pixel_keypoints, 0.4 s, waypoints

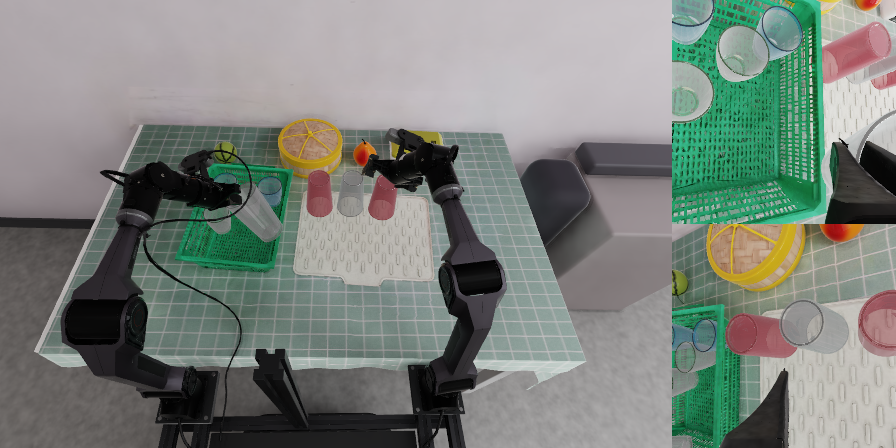R 121 -124 928, -37 3 93, 90 26 35, 94. L -245 -58 856, 44 9 89, 89 -20 -42, 13. Camera 926, 3 -56 -83

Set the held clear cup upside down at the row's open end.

R573421442521400415548453442 L376443504425447484420456480
